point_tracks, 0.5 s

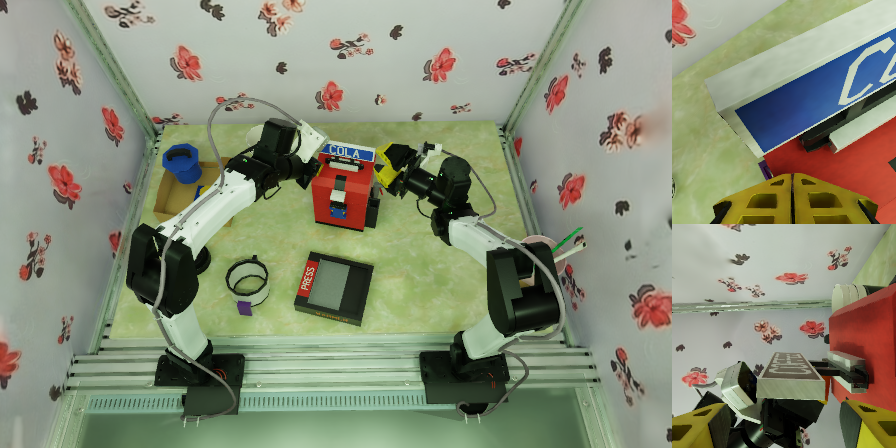R 99 -147 906, -80 -52 31, 0 51 86, 55. L -48 -144 959, 51 -19 84, 74 59 -31, 0. Camera 985, -1 -49 -87
0: (424.7, 185.3, 0.869)
1: (380.9, 148.7, 0.874)
2: (377.9, 169.9, 0.939)
10: (285.9, 167.6, 0.857)
11: (319.3, 166.7, 0.955)
12: (313.3, 162.2, 0.962)

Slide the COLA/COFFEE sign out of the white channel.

0: (424.8, 185.1, 0.870)
1: (381.5, 148.2, 0.876)
2: (378.5, 169.1, 0.939)
10: (287.9, 175.1, 0.869)
11: (319.0, 177.9, 0.971)
12: (313.2, 173.5, 0.978)
